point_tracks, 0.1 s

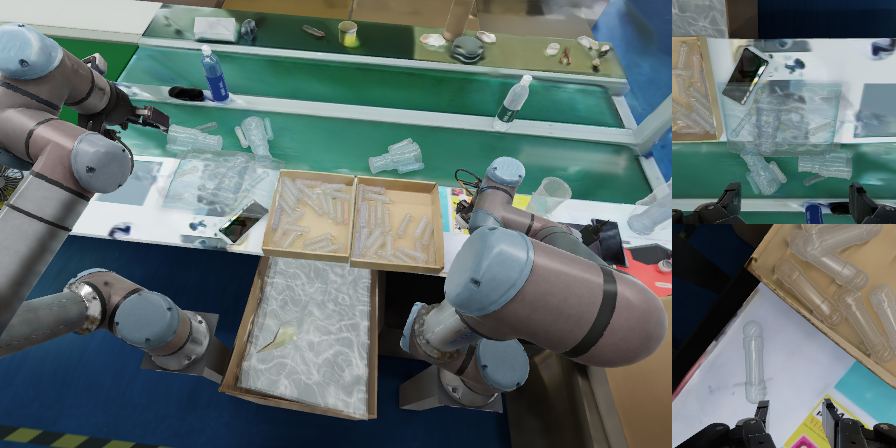R 400 25 1068, 5 47 88, -53 -73 42, 46. L -422 -217 791, 4 6 100, -99 -11 5, 87. Camera 1003, 2 -51 -86
0: (480.8, 212.7, 0.962)
1: (476.2, 240.6, 1.054)
2: (461.2, 224.4, 1.082)
10: (110.8, 105.9, 0.671)
11: (123.8, 124.6, 0.793)
12: (170.3, 129.5, 0.789)

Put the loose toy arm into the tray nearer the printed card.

0: (484.9, 219.8, 0.960)
1: (478.4, 247.9, 1.051)
2: (462.7, 231.8, 1.078)
